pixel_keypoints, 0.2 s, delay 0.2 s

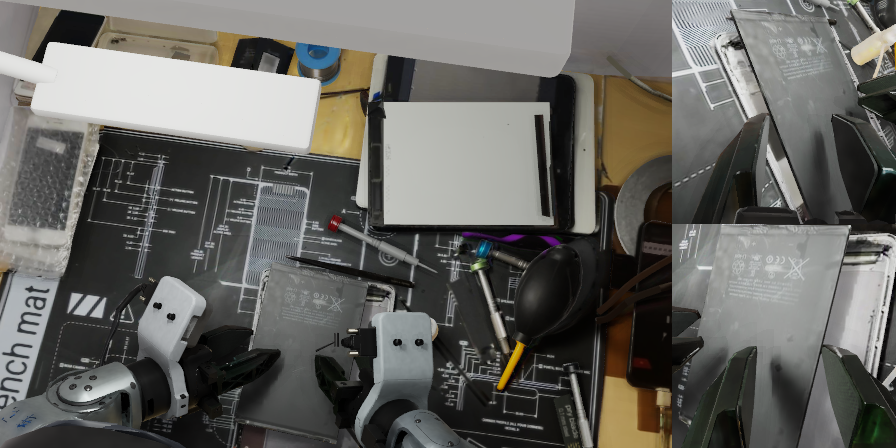R 6 129 772, -40 -34 85, 89 8 45, 35. L -74 113 774, 75 -22 63, 66 39 -64, 36. Camera 819, 0 -27 -96

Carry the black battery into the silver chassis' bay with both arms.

R582839491490732490539729490 L323778495458740488428697488
